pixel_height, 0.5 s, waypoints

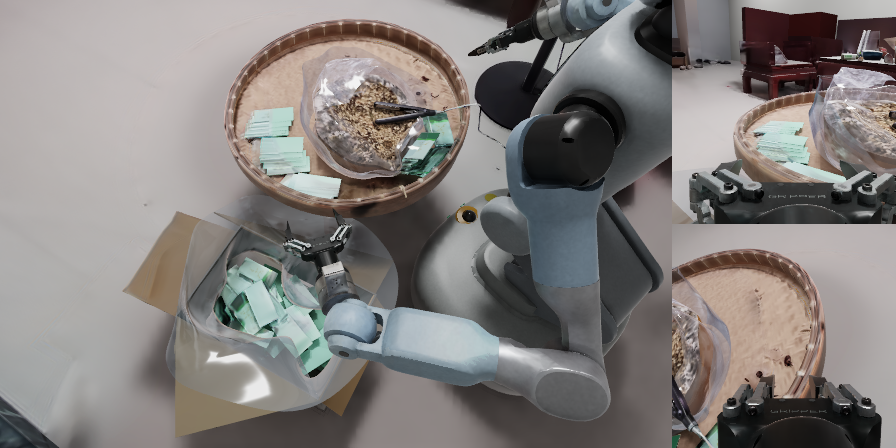R 371 831 936, -60 73 34, 68 23 69, 38. L -63 850 449, -28 26 92, 95 -1 30, 104. Camera 1406, -1 89 45, 100 1 0

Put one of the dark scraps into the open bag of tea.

R443056564466523455490
